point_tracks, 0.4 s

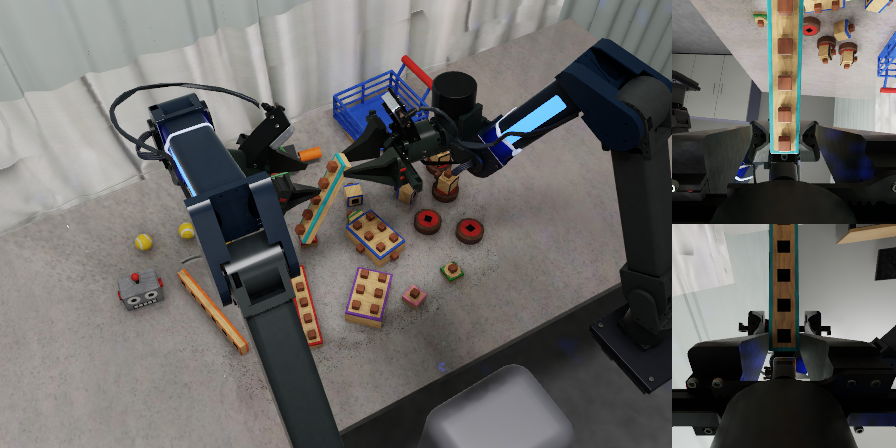R 16 -87 995, -93 32 -19, 37 68 -63, 31. L -44 -65 981, 83 6 55, -37 -68 63, 57. Camera 1037, -1 -59 -81
0: (419.8, 141.8, 1.018)
1: (340.5, 155.2, 1.011)
2: (353.5, 176.7, 0.979)
10: (230.8, 170.8, 0.914)
11: (297.2, 163.1, 1.005)
12: (315.1, 196.4, 0.957)

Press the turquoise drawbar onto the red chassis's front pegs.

0: (416.2, 144.7, 1.018)
1: (341.1, 165.1, 0.999)
2: (346.4, 173.4, 0.987)
10: (234.3, 169.8, 0.913)
11: (300.5, 160.3, 1.003)
12: (319.4, 193.6, 0.954)
